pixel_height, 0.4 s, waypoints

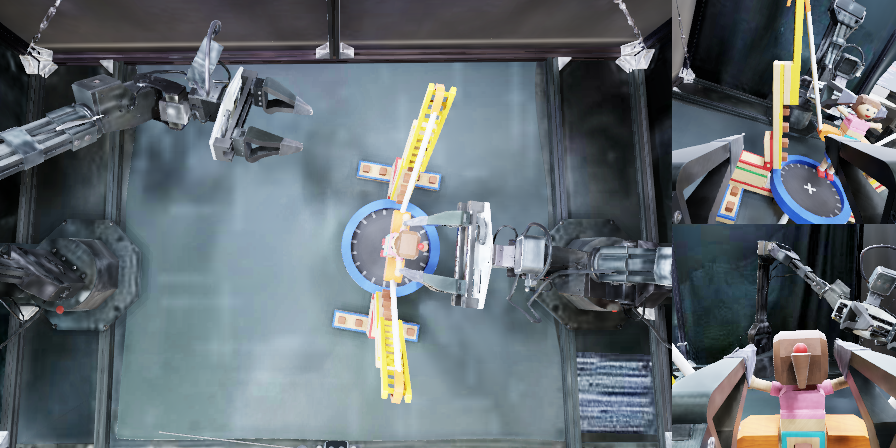R 96 596 36, -93 -37 9, 9 0 100, 56. L -57 618 210, 98 1 -17, -16 -39 -91, 61. Camera 853, -1 99 11, 100 1 0

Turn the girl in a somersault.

R412247264502501503501 L300127235500500500501
